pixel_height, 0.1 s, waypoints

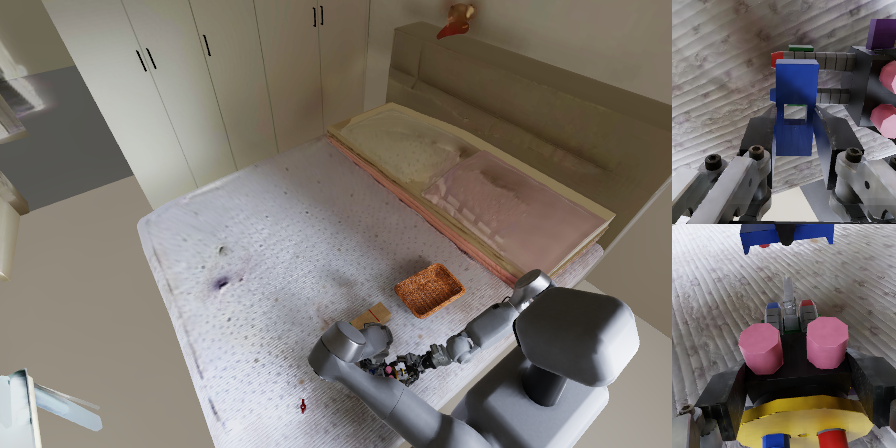R 207 1417 517, -85 50 -15, -18 -1 98, 64. L 131 1359 505, 0 100 1, 98 0 17, 23. Camera 1495, 0 73 69, 100 0 0

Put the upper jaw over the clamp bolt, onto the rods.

R389376078501501499480 L372374134500500500480
